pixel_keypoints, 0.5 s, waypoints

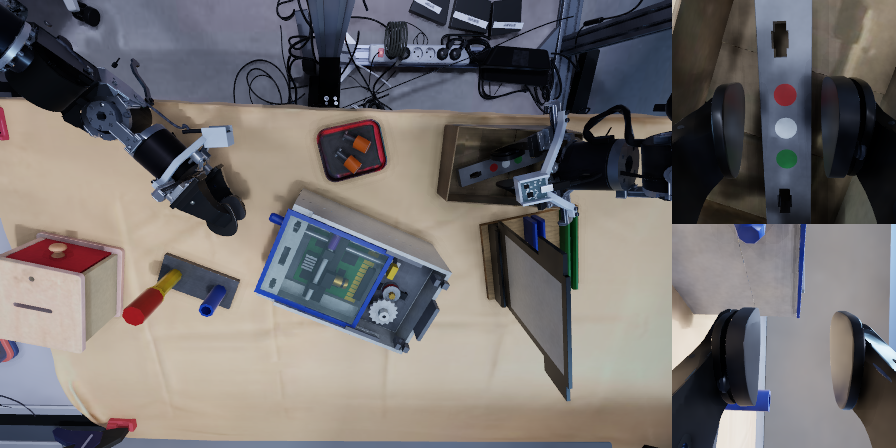R -147 -5 478, 69 68 23, -1 34 -94, 34. L 249 -82 504, -52 -10 85, -31 -90 -30, 38. Camera 553, -2 32 -95

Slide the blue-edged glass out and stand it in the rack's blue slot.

R360446520428526503422541535 L767413445662397454669448451
